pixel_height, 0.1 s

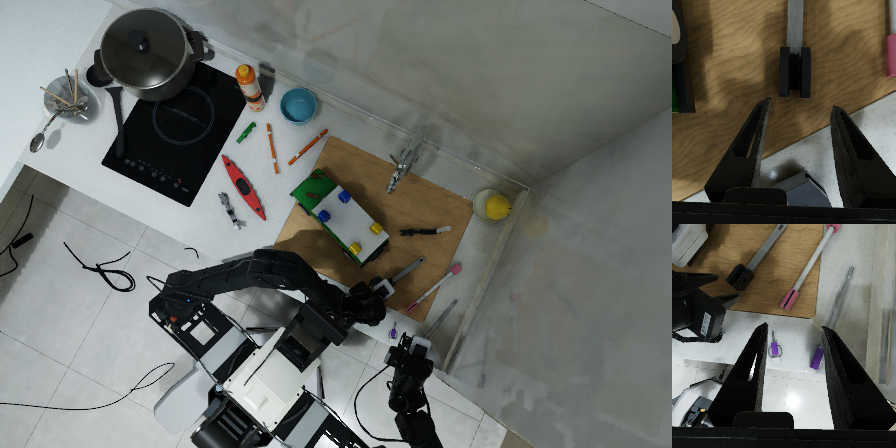R 197 1257 -94, 24 71 66, 93 1 -36, 36. L 129 1405 29, 53 77 37, 57 0 -82, 41. Camera 1458, 1 99 16, 100 -1 0

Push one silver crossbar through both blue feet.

R412340200500500500499 L380291048500500500501
